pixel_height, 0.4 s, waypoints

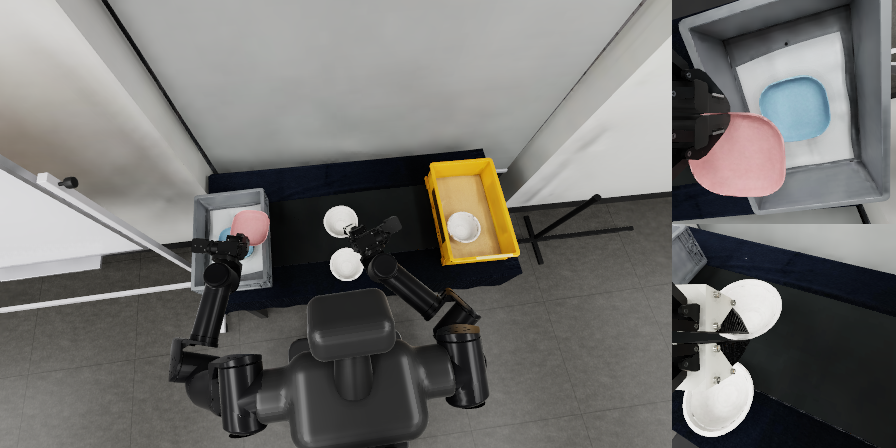R 27 1357 463, -19 90 39, 42 43 -80, 9. L -354 1298 401, 3 94 34, 9 -34 94, 2. Camera 1477, -2 94 35, 100 2 0

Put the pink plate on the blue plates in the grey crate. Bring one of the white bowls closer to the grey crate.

R321247109499480500496 L235252136499478501498
